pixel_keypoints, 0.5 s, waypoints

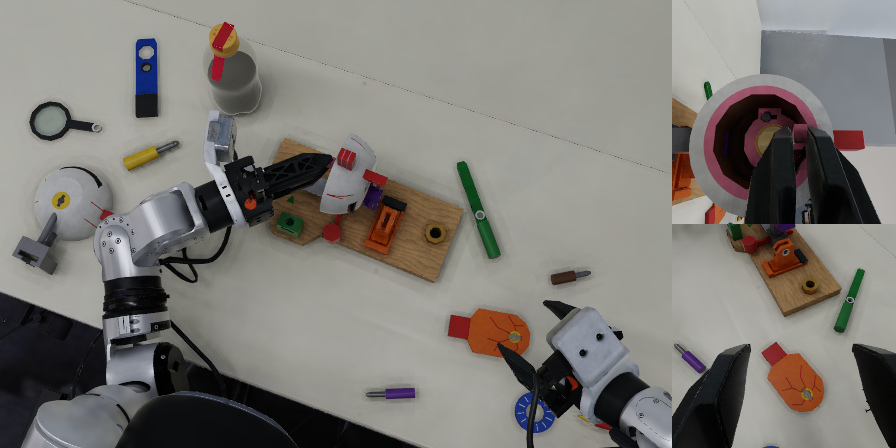R 188 103 810, -54 -44 71, 75 -64 17, 57. L -15 -62 863, 92 -38 11, 1 -25 -97, 6. Camera 941, 0 -26 -97

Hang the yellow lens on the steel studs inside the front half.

R790768500663699500723617501 L379480499487409502487418494
